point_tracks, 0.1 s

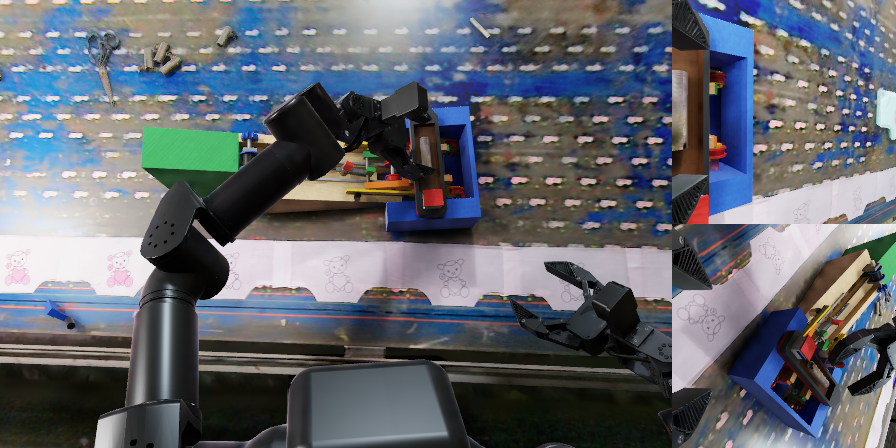R 337 105 880, -49 -37 79, 72 -69 12, 85. L 196 -152 999, 76 13 63, 4 97 -24, 103. Camera 1102, -7 -24 -97
0: (587.8, 318.8, 0.785)
1: (507.2, 304.6, 0.873)
2: (547.2, 262.8, 0.886)
10: (392.4, 133.3, 0.923)
11: (436.5, 177.1, 0.984)
12: (431.3, 119.8, 1.014)

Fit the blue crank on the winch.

0: (587.7, 318.8, 0.785)
1: (507.0, 304.8, 0.873)
2: (547.3, 262.6, 0.886)
10: (391.0, 128.8, 0.905)
11: (436.3, 173.2, 0.966)
12: (430.9, 115.1, 0.995)
